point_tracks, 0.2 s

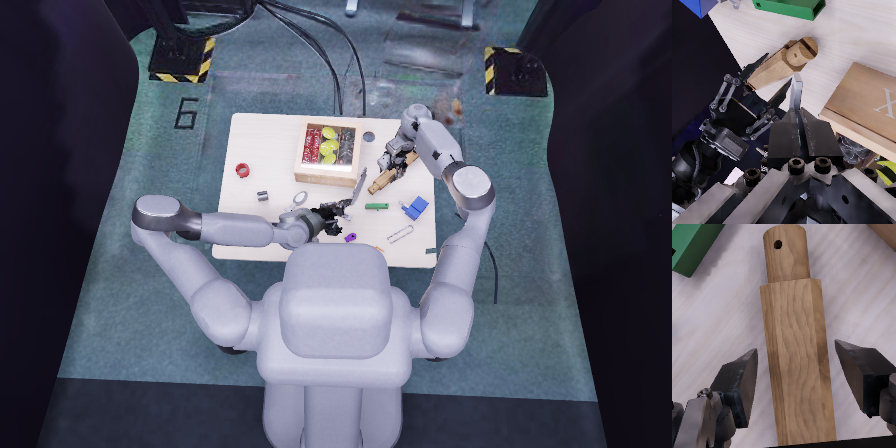R 188 -176 1461, -19 46 86, -68 -70 22, 55. L 48 -80 1323, 59 -36 72, -79 -7 61, 4. Camera 1374, 0 -30 -95
0: (397.2, 156.7, 1.358)
1: (393.8, 183.3, 1.453)
2: (379.5, 169.8, 1.470)
10: (328.7, 212.1, 1.237)
11: (347.5, 200.0, 1.331)
12: (353.2, 200.3, 1.316)

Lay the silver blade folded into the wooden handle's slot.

0: (397.2, 156.8, 1.358)
1: (393.6, 183.0, 1.454)
2: (379.9, 170.1, 1.470)
10: (328.7, 212.0, 1.237)
11: (347.8, 200.0, 1.330)
12: (352.7, 200.2, 1.317)
